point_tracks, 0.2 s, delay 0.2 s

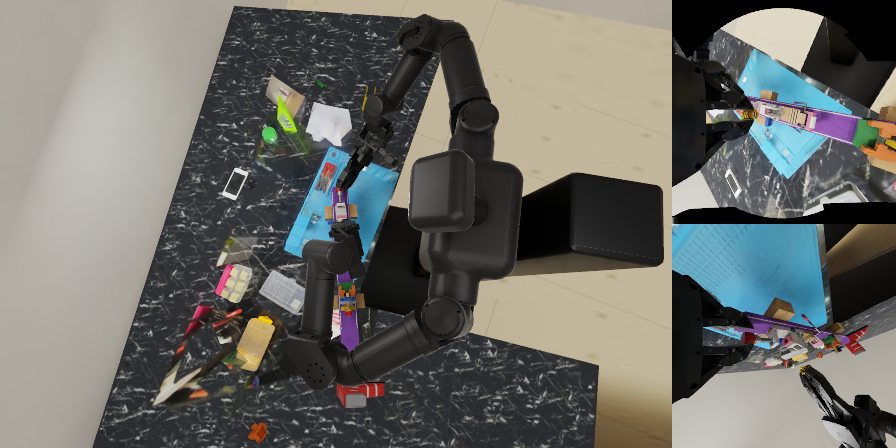R 20 -138 1216, -53 80 26, -49 -4 -87, 29. L 16 1 1103, -10 -20 98, -96 28 -4, 19. Camera 1259, 0 -19 -98
0: (359.2, 158.8, 1.185)
1: (344.4, 187.5, 1.238)
2: (338.0, 185.6, 1.195)
10: (345.1, 232.5, 0.986)
11: (335.0, 226.1, 1.103)
12: (346.3, 222.7, 1.104)

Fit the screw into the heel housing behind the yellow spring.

0: (359.2, 158.8, 1.185)
1: (343.9, 187.4, 1.235)
2: (338.5, 185.8, 1.198)
10: (343.5, 218.6, 1.015)
11: (336.6, 212.5, 1.132)
12: (345.9, 211.3, 1.133)
